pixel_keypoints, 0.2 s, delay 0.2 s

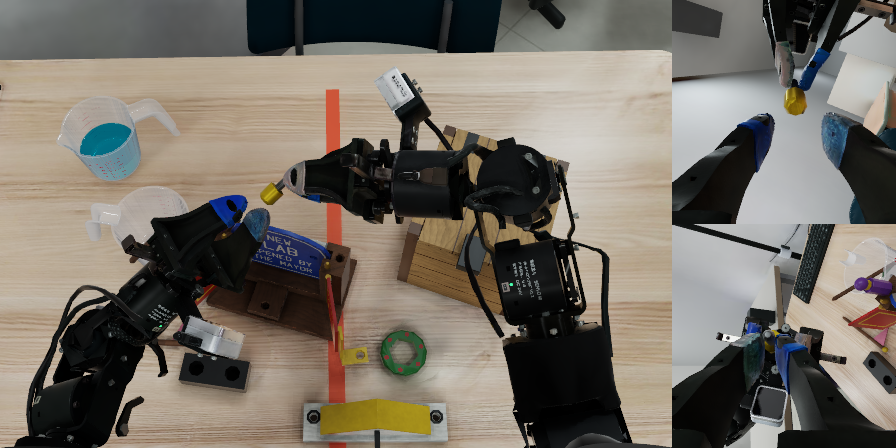R -39 -39 643, -94 -5 35, 34 15 93, 6. L -77 -14 654, 74 -65 -18, 46 29 84, 31. Camera 865, 0 -43 -90

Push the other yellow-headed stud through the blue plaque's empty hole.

R586441500453432504462439495 L338588496445479499412450493
